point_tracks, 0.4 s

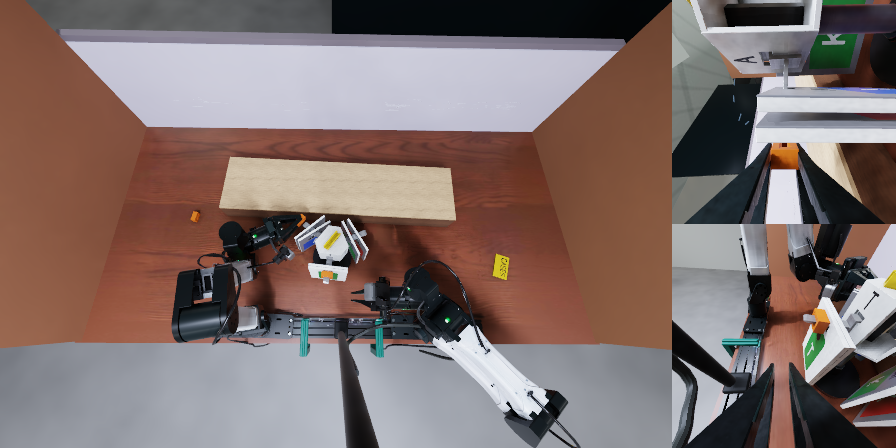R 55 199 714, -93 8 35, 3 -96 29, 16. L -115 -6 780, 90 -40 19, -6 32 95, 21. Camera 896, 1 -34 -94
0: (401.0, 297.8, 0.672)
1: (356.1, 303.7, 0.709)
2: (356.1, 290.1, 0.720)
10: (259.1, 238.3, 0.757)
11: (298.0, 224.1, 0.800)
12: (296.9, 219.5, 0.761)

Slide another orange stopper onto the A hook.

0: (401.0, 297.7, 0.673)
1: (356.1, 303.7, 0.709)
2: (356.1, 290.0, 0.720)
10: (259.6, 238.3, 0.757)
11: (298.5, 223.4, 0.792)
12: (297.8, 220.5, 0.766)
